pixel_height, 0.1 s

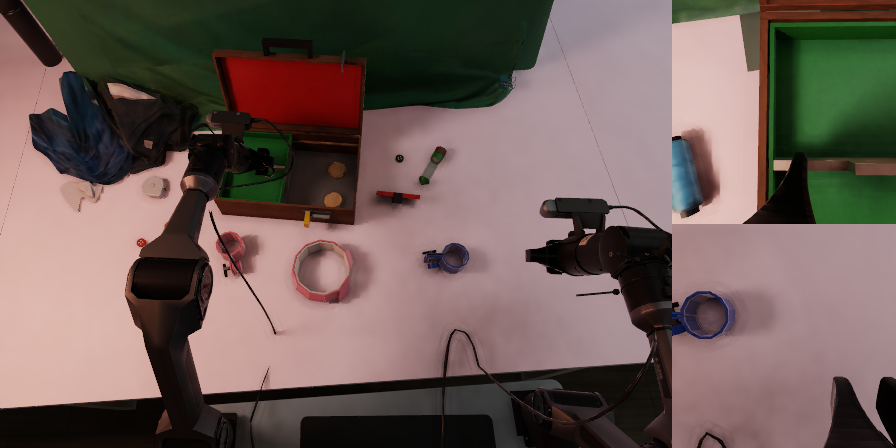R 364 735 269, 1 95 31, 100 0 -4, 20. L -211 816 526, 4 89 46, 100 1 -9, 65. Camera 903, -2 91 42, 100 2 0

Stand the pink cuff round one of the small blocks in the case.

R554258169500500500499 L249163105500499500501
